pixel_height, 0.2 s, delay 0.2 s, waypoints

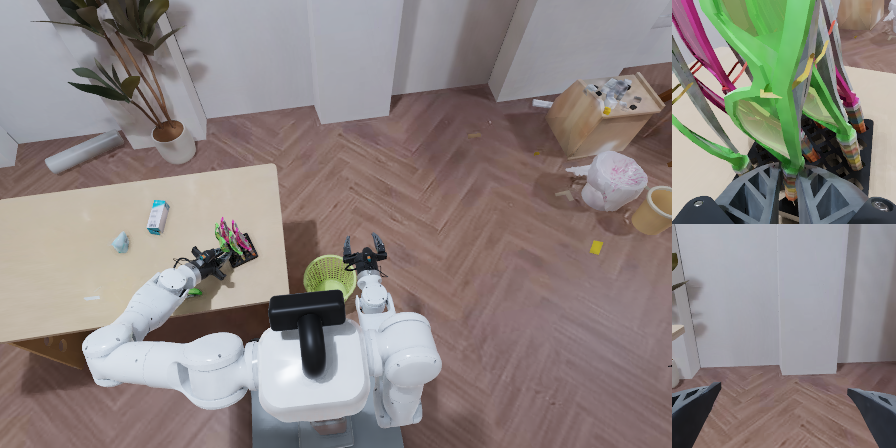R 65 1250 681, -13 13 98, 99 4 12, 85. L -409 1274 639, 47 51 72, 73 23 -64, 10. Camera 1326, -2 86 51, 100 2 0

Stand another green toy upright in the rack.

L228255045500501501490
